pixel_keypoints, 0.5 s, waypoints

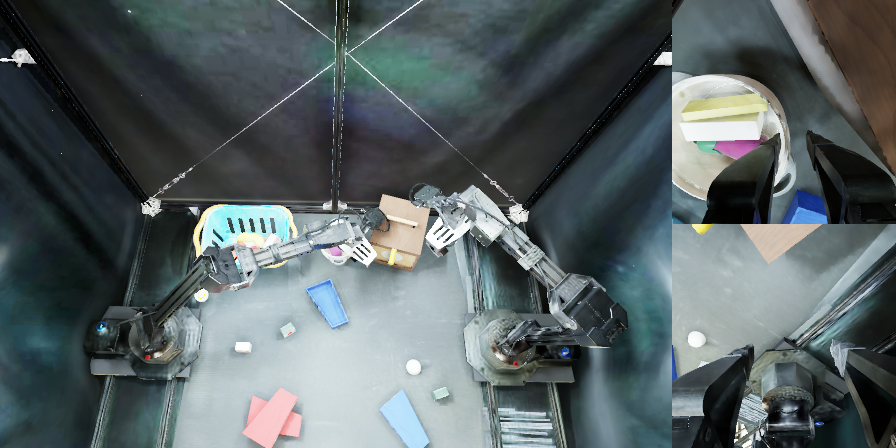R 278 52 1088, 1 46 89, 75 -59 30, 61. L 50 85 1283, 14 27 95, 71 64 -29, 20. Camera 1252, 2 -43 -90

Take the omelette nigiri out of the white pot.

R621497499597546498621515501 L508524475518542478509533476
